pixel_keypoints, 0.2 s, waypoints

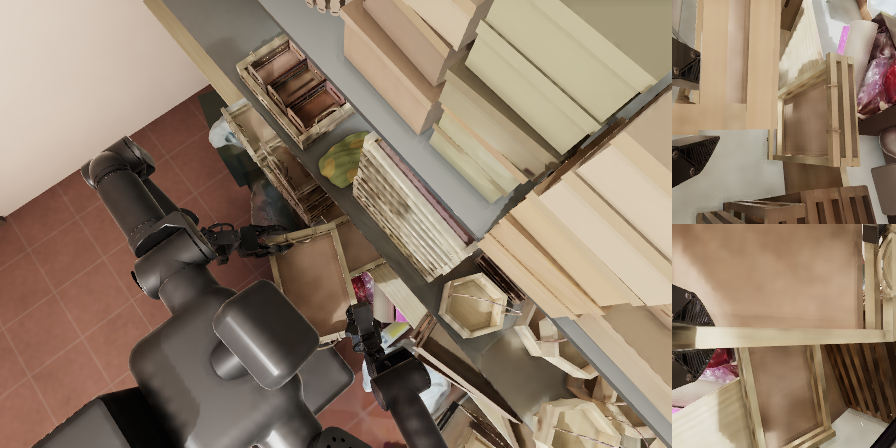R 59 258 1212, -15 -32 94, 97 -25 7, 16. L -152 48 1266, 84 -5 55, -27 -90 34, 43. Camera 1531, 0 -28 -96

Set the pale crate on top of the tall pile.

R528660500517628501523625500 L417526500452518495454526506
